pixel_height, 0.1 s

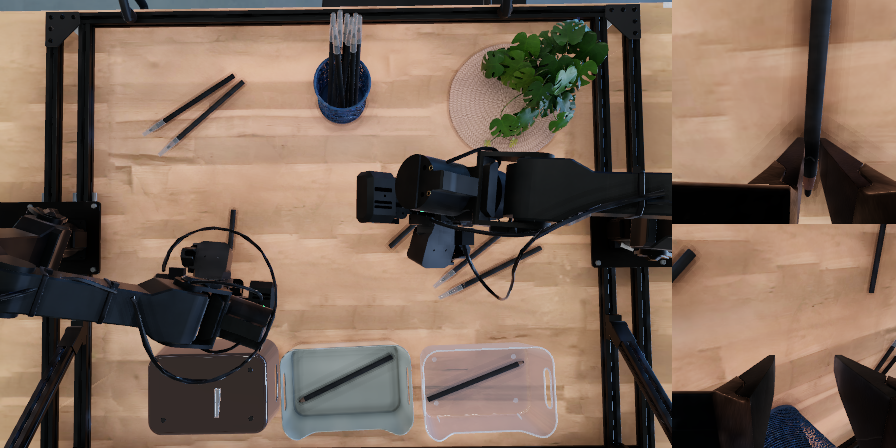R 66 715 61, -54 84 1, -84 -54 1, 31. L -190 846 -80, 0 100 0, 100 0 -7, 7. Camera 859, -1 100 4, 100 1 0

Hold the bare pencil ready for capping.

R386203144500500500499 L227294037500500498493
